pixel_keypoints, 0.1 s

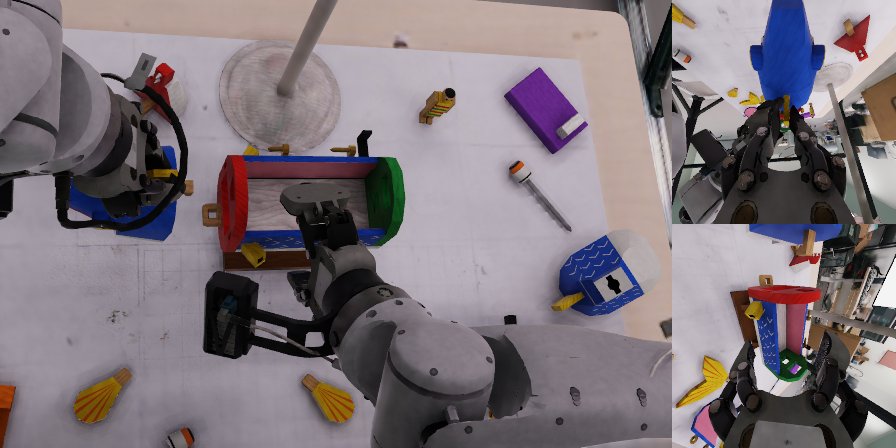R -34 6 749, -43 -48 76, 11 -87 -49, 90. L -158 -42 693, 16 18 97, -5 -98 19, 7. Camera 852, 27 -27 -92

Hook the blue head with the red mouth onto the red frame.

R520616501460586502469431500 L257361501325409498327442499
